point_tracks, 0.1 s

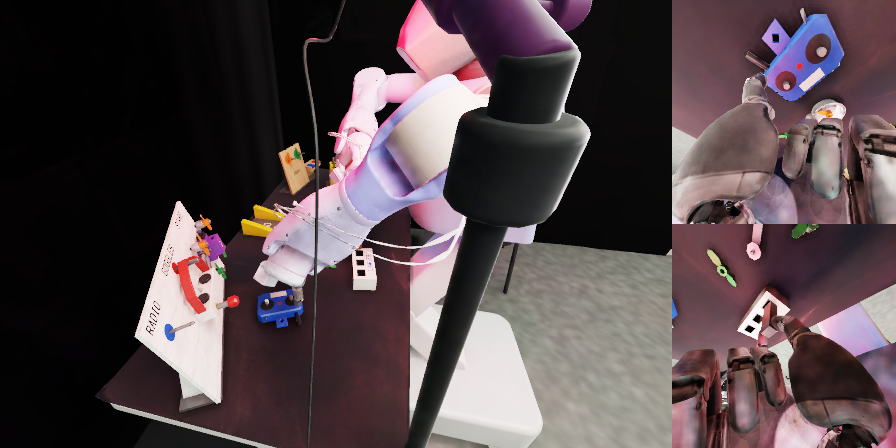R 67 13 839, -15 86 49, 7 -49 87, 17, tips -48 -76 197, -46 -102 197, -28 -75 101, -8 -76 93, 11 -84 84. L -117 158 731, -29 82 48, -27 -56 78, 90, tips -61 45 196, -62 151 196, -28 79 96, -7 80 91, 13 87 82. Camera 597, 0 -83 -55
0: (367.8, 190.4, 0.780)
1: (359.5, 232.0, 0.823)
2: (359.5, 225.5, 0.856)
3: (-0.048, -0.076, 0.197)
4: (-0.046, -0.102, 0.197)
5: (-0.028, -0.075, 0.101)
6: (-0.008, -0.076, 0.093)
7: (0.011, -0.084, 0.084)
10: (300.6, 249.9, 0.673)
11: (286.2, 272.4, 0.774)
12: (292.8, 304.5, 0.688)
13: (-0.061, 0.045, 0.196)
14: (-0.062, 0.151, 0.196)
15: (-0.028, 0.079, 0.096)
16: (-0.007, 0.080, 0.091)
17: (0.013, 0.087, 0.082)

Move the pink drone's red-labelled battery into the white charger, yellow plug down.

0: (368.6, 191.4, 0.778)
1: (359.9, 232.2, 0.825)
2: (359.8, 226.7, 0.851)
10: (300.2, 250.9, 0.671)
11: (285.4, 273.0, 0.773)
12: (291.7, 306.1, 0.684)
